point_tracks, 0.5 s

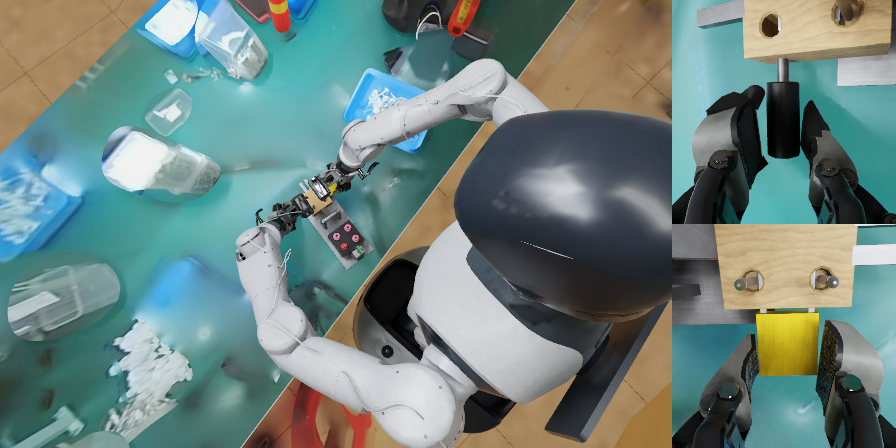R -14 -118 1184, -35 42 84, -59 -79 16, 39. L -139 -47 1186, 29 -47 83, 54 80 26, 22. Camera 1179, 1 -20 -98
0: (345.4, 166.4, 1.083)
1: (337.1, 194.3, 1.179)
2: (326.3, 180.0, 1.188)
10: (277.0, 227.2, 1.086)
11: (296.6, 214.6, 1.191)
12: (289.2, 204.0, 1.180)

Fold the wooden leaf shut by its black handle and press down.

0: (344.6, 167.1, 1.083)
1: (335.4, 193.6, 1.180)
2: (326.5, 181.8, 1.188)
10: (277.0, 227.1, 1.086)
11: (295.4, 213.0, 1.190)
12: (290.3, 205.7, 1.182)
